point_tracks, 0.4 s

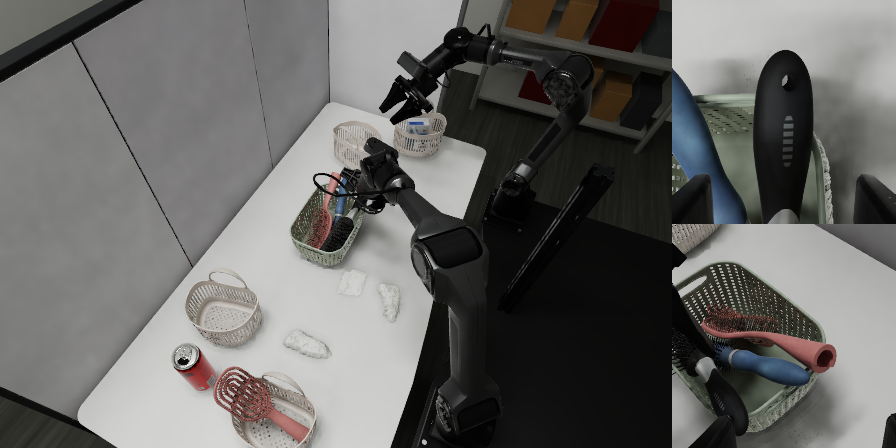R 133 -274 985, -76 62 22, -39 -69 61, 50. L 73 -76 993, -6 15 99, 86 51 -3, 50. Camera 897, 0 -61 -79
0: (429.5, 78.9, 0.959)
1: (397.0, 120.3, 0.964)
2: (383.7, 105.6, 1.006)
10: (372.4, 181.2, 0.875)
11: (377.5, 200.6, 0.992)
12: (353.2, 186.3, 0.994)

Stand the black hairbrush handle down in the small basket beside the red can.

0: (429.6, 78.9, 0.959)
1: (397.1, 120.4, 0.964)
2: (383.7, 105.6, 1.006)
10: (374.9, 178.6, 0.875)
11: (379.3, 198.0, 0.992)
12: (355.4, 183.2, 0.994)
